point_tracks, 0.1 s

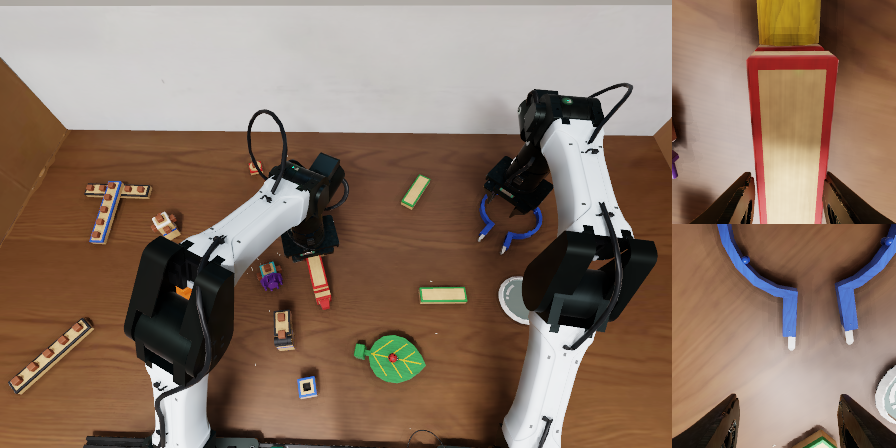R 336 -37 740, 1 49 87, 71 61 -35, 45. L -48 63 755, 3 48 87, 97 -22 9, 31. Camera 754, -2 -49 -87
0: (528.4, 169.3, 0.635)
1: (488.0, 196.5, 0.752)
2: (516.0, 215.6, 0.729)
10: (307.4, 226.5, 0.650)
11: (325.0, 251.4, 0.758)
12: (300.8, 257.0, 0.753)

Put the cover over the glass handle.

0: (528.3, 169.4, 0.635)
1: (488.0, 196.6, 0.751)
2: (515.9, 215.6, 0.729)
10: (308.8, 233.6, 0.669)
11: (317.0, 260.5, 0.773)
12: (307.7, 262.6, 0.771)
